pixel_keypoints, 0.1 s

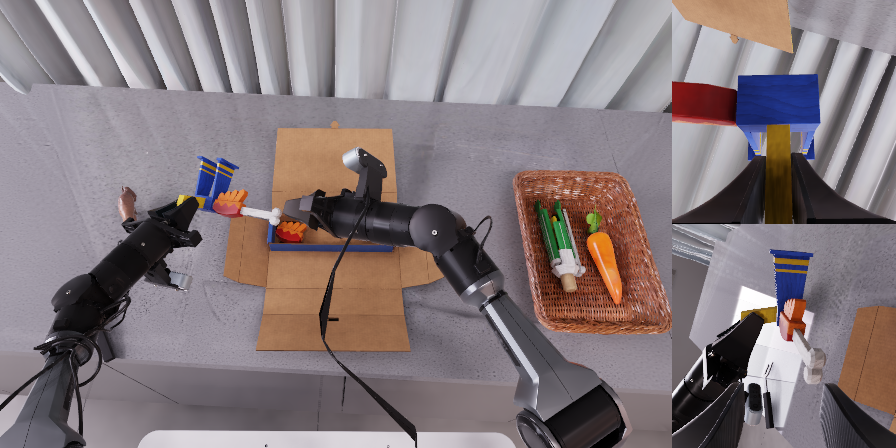R -55 -20 706, -83 -12 54, 51 21 84, 40. L -247 -33 786, 45 -66 60, -86 -14 49, 12. Camera 854, 0 -49 -87

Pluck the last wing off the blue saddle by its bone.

R533493500451473497476488502 L302542493349464486357465492
